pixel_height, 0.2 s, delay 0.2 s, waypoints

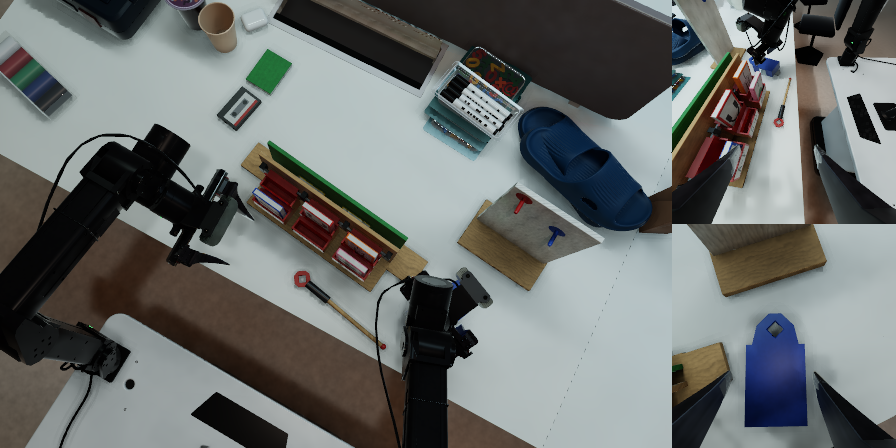R 204 1067 58, 38 88 30, 60 2 -80, 87. L -169 924 164, 71 60 -37, -45 -2 -89, 82. Camera 1126, 0 98 20, 100 0 0

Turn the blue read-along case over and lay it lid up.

R445307059498499500501 L235238201500500500501
